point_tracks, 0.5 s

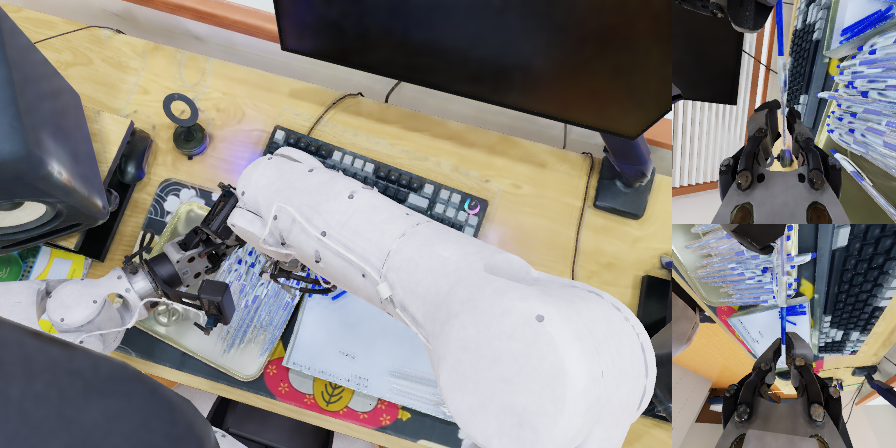R -46 48 828, 2 28 96, 50 -83 23, 4. L -146 11 879, 80 -47 36, 4 65 76, 8. Camera 958, 0 -27 -96
0: (296.7, 236.0, 0.713)
1: (299.3, 264.9, 0.825)
2: (308.0, 250.6, 0.831)
10: (168.6, 271.3, 0.835)
11: (241.6, 237.3, 0.889)
12: (238.6, 225.6, 0.868)

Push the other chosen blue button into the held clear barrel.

0: (291.2, 233.2, 0.716)
1: (295.3, 261.1, 0.829)
2: (302.4, 249.3, 0.834)
10: (168.6, 271.3, 0.835)
11: (241.2, 235.7, 0.886)
12: (239.0, 227.3, 0.871)
